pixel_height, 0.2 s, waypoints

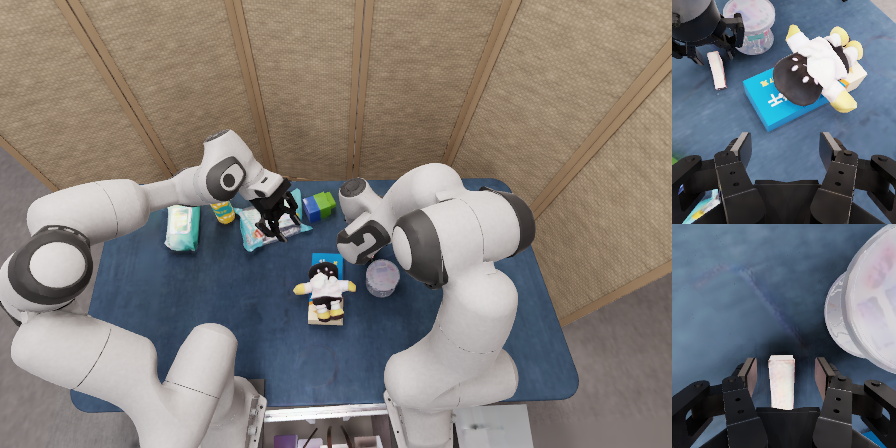R 117 1122 532, 22 97 -7, -28 -1 -96, 50. L -128 978 528, 47 82 -34, -52 -5 -85, 58. Camera 1158, 0 87 49, 100 -1 0

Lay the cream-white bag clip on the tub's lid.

R369250029501501502501 L290230180500500500501
